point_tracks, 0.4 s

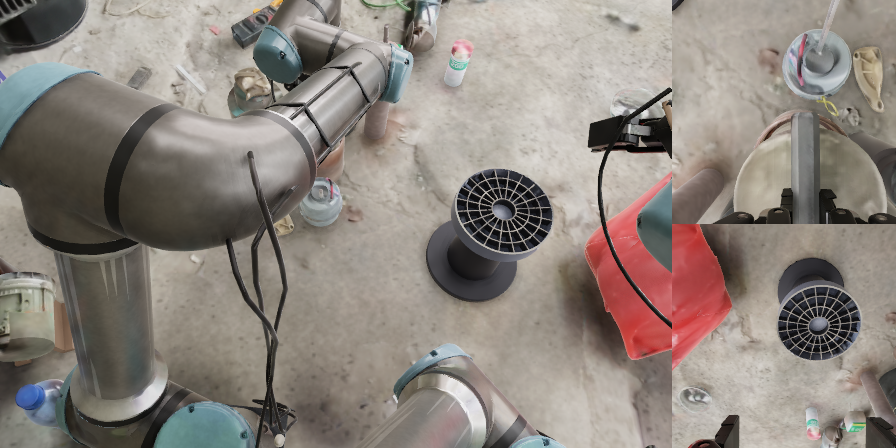R 355 -92 596, 5 -3 100, -99 -9 5, 88. L -37 -247 1012, -4 39 92, -97 21 -13, 21. Camera 1034, 2 -45 -89
0: (702.9, 131.0, 0.476)
1: (680.8, 150.3, 0.593)
2: (588.2, 142.8, 0.598)
10: (317.9, 60.7, 0.902)
11: (307.7, 103.4, 1.010)
12: (327.3, 99.8, 1.015)

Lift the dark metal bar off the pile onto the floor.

10: (317.3, 52.0, 0.881)
11: (312.0, 95.6, 0.991)
12: (322.0, 93.8, 0.993)
